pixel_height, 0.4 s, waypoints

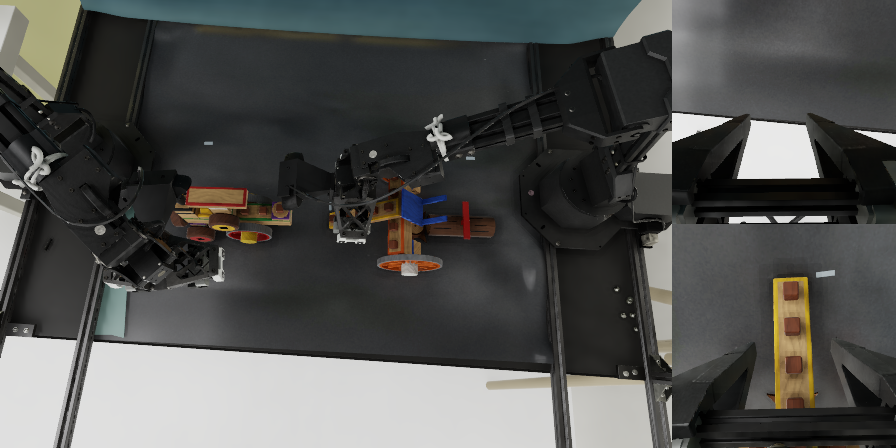R 29 728 233, -7 100 0, 3 0 100, 54. L -225 648 100, 1 100 -1, 100 -1 6, 40. Camera 811, 1 96 27, 100 -1 0

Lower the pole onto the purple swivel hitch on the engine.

R346216038500501498501 L186276163500500500499
